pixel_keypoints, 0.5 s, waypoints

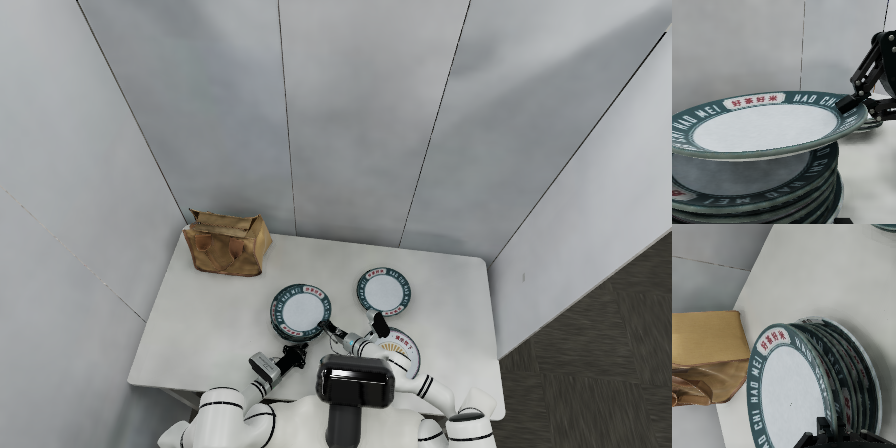R -45 326 1301, -62 -14 77, 42 77 48, 7. L -102 405 1347, 61 -40 69, 76 55 -35, 0. Camera 1387, 2 -54 -84

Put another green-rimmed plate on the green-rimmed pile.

R514667490488644492491649488 L444717500472685500467679500
